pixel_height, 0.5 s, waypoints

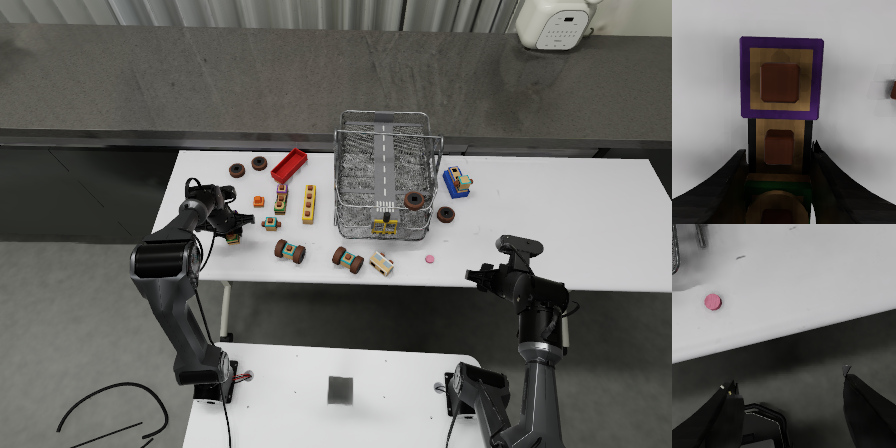R 340 737 315, 9 86 50, 97 4 -23, 55. L -298 885 517, 3 99 13, 99 -5 15, 31. Camera 938, -1 85 53, 100 1 0

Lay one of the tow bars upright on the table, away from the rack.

R500273201503502493501 L230235043498503505486
